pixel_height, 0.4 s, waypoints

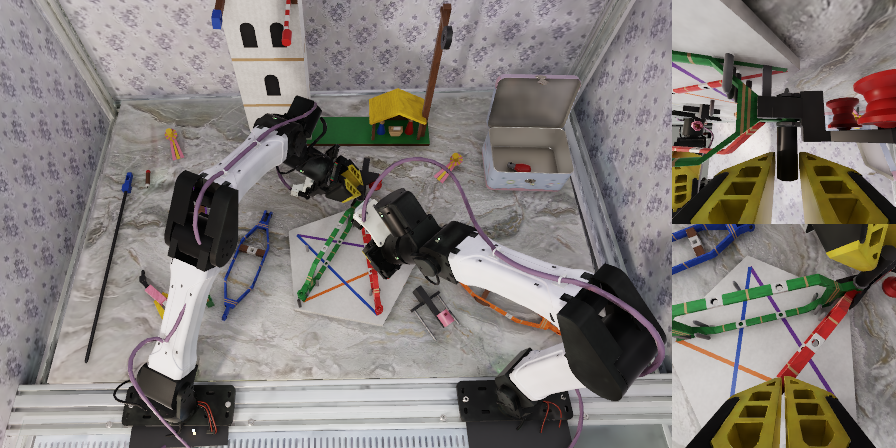R 56 858 423, -42 82 40, 68 -1 73, 0. L 26 864 564, 79 58 -18, 21 1 98, 15. Camera 953, -2 87 49, 100 2 0

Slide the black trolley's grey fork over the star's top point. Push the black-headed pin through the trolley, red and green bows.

L350183105500501500512
